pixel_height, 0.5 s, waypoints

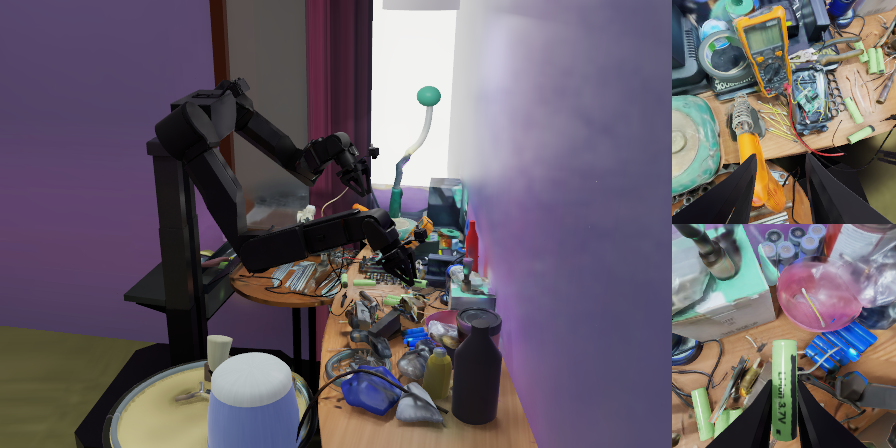R 189 692 1486, 53 80 -29, -48 1 -88, 17. L 87 590 1901, 48 82 -30, -44 -7 -90, 37. Camera 810, 0 34 94, 100 0 0

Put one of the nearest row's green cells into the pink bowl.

R442294114498491498483 L366214181500520502493
